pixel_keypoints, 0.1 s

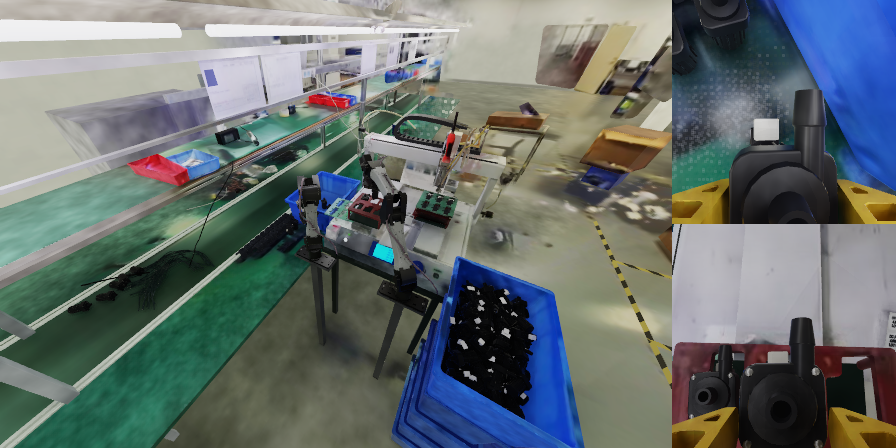R 219 -203 1288, 32 22 92, 88 29 -38, 39. L -172 -30 1429, -15 35 92, 81 -48 32, 41. Camera 1052, 0 -77 -64

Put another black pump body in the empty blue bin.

R535432498535444496543447501 L473481500476490498469495502
